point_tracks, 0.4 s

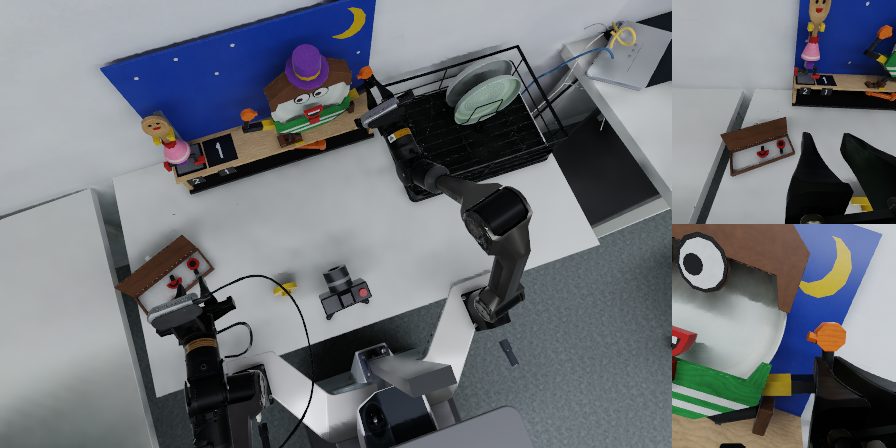R 79 -322 950, -42 -90 12, 87 -44 -22, 11. L -279 122 814, -33 -67 67, 93 -35 11, 35. Camera 1080, 0 -28 -96
0: (394.0, 128.3, 0.935)
1: (364.9, 85.8, 0.953)
2: (376.9, 78.8, 0.947)
10: (199.7, 339.3, 0.734)
11: (206.4, 281.7, 0.818)
12: (179.0, 292.0, 0.811)

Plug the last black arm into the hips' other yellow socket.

0: (396.1, 133.0, 0.934)
1: (362.1, 93.1, 0.955)
2: (383.6, 80.7, 0.942)
10: (205.8, 334.3, 0.741)
11: (221.1, 277.0, 0.831)
12: (176.4, 291.1, 0.816)
